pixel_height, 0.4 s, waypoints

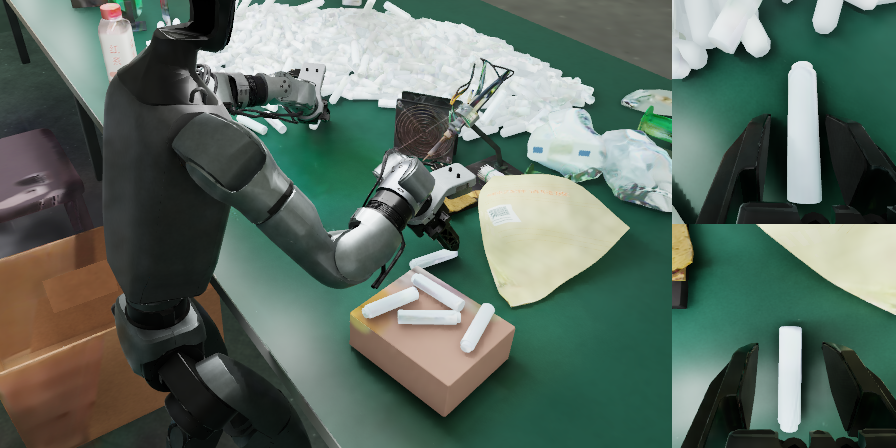R 171 650 799, 50 83 25, 45 -1 -90, 41. L -41 683 1254, 17 66 73, 98 -1 -21, 34. Camera 693, 0 61 79, 100 0 0

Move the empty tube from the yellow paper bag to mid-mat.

R445239043500500500501 L315098054502500501501
